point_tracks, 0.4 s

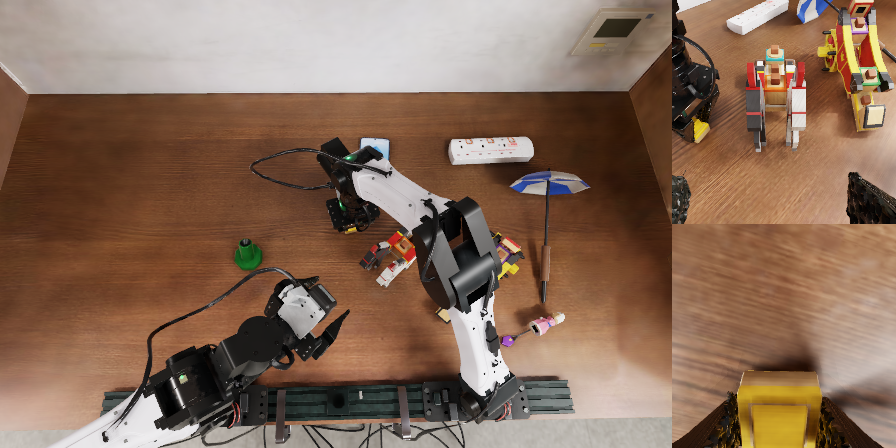R 34 1 918, -2 40 92, 96 -26 13, 31. L -13 123 661, 67 -40 63, 67 69 -27, 74. Camera 860, 1 -39 -92
0: (353.7, 201.0, 0.808)
1: (340.1, 227.5, 0.915)
2: (361.2, 221.8, 0.921)
10: (272.2, 341.1, 0.586)
11: (347.4, 320.2, 0.649)
12: (309.4, 277.9, 0.674)

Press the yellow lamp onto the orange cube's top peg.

0: (374.5, 183.3, 0.733)
1: (362.7, 210.6, 0.843)
2: (371.4, 207.7, 0.847)
10: (272.1, 341.1, 0.586)
11: (347.3, 320.2, 0.648)
12: (309.4, 277.9, 0.674)
